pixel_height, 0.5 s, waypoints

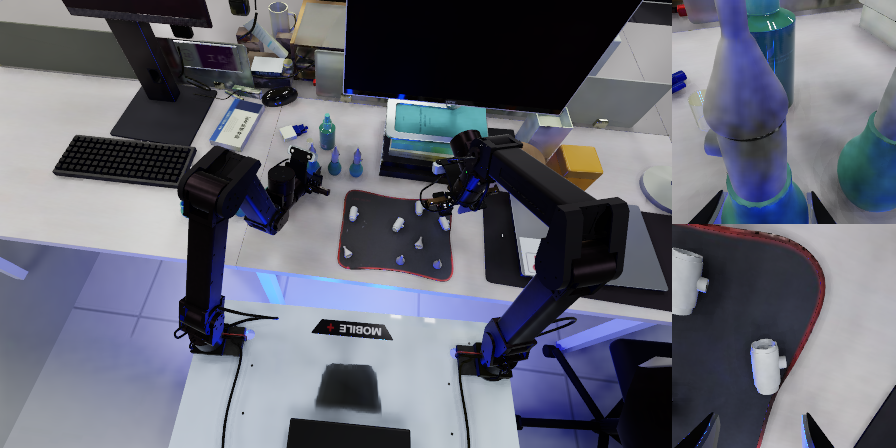R 291 744 456, -1 100 9, 98 -1 21, 41. L -53 797 632, 41 29 87, 91 0 -42, 38. Camera 819, 1 87 49, 100 -1 0

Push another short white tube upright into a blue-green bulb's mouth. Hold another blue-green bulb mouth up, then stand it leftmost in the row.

R452213074500500500501 L312167023500500500517
